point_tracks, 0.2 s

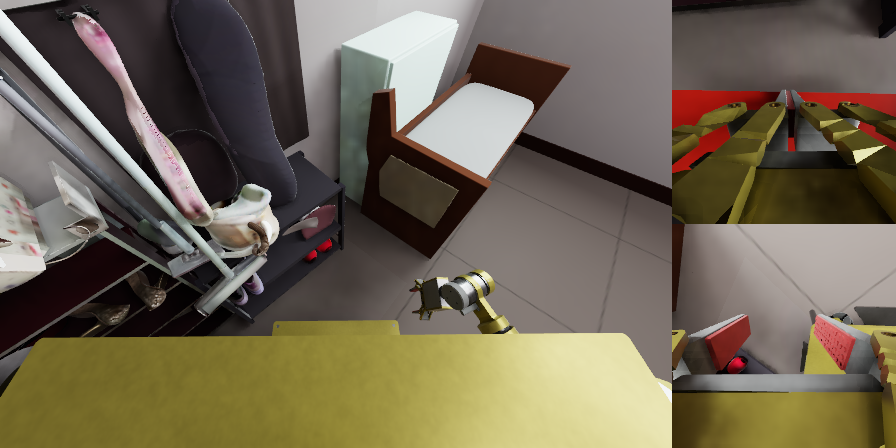R 297 293 867, -16 43 89, -2 90 -44, 70. L -500 680 908, -27 22 94, 77 -53 35, 0. Base. Camera 597, 0 -55 -83
0: (431.0, 296.5, 0.761)
1: (412.6, 289.1, 0.887)
2: (415.8, 314.0, 0.847)
10: (201.7, 411.7, 0.796)
11: (212.6, 393.2, 0.912)
12: (207.8, 397.2, 0.905)
base: (0.000, 0.000, 0.000)

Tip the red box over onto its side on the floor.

0: (431.0, 296.6, 0.761)
1: (412.7, 289.0, 0.887)
2: (415.8, 314.3, 0.847)
10: (201.4, 411.1, 0.797)
11: (212.4, 392.8, 0.913)
12: (207.5, 396.7, 0.906)
